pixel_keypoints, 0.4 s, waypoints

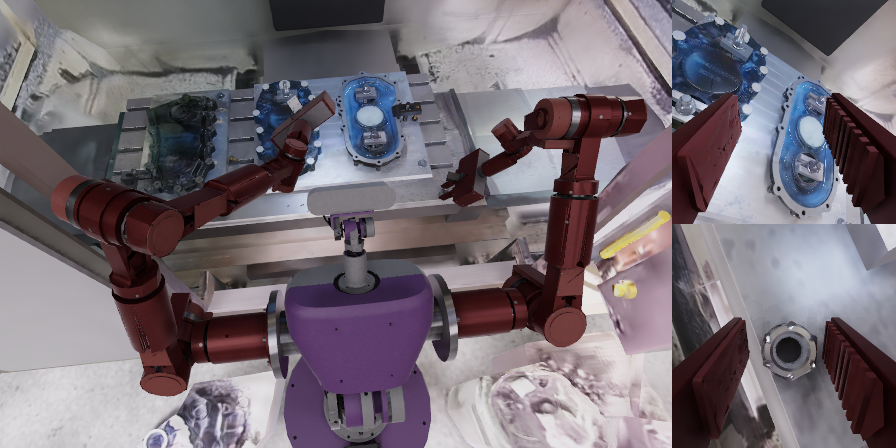R 358 -107 1251, -44 29 85, 28 -86 43, 37. L -76 -309 1019, 2 -53 85, 80 -50 -33, 41. Camera 1099, -2 -45 -89

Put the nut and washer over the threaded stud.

R635432502608456509608448496 L468348500480319501464338499
